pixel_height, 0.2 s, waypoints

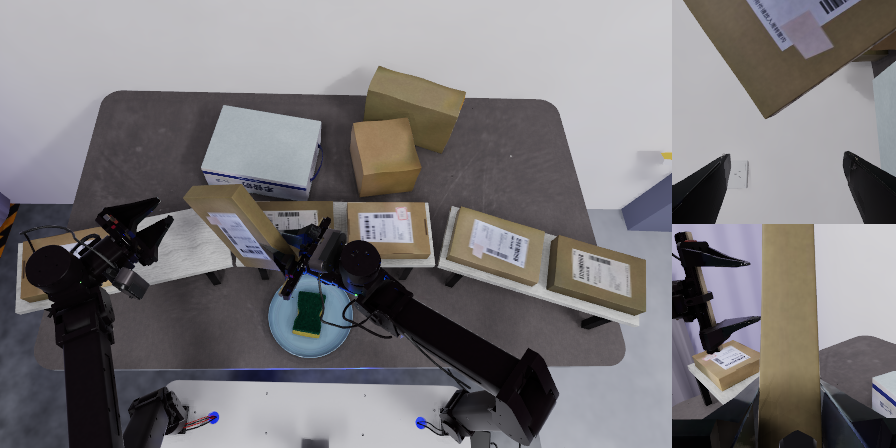R -88 731 305, -91 3 42, 42 15 90, 29. L -281 702 343, 65 0 76, 0 100 0, 72. Camera 1041, 4 91 42, 100 -4 0

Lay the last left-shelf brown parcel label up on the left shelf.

R294246310438490526489 L197232319500523500499
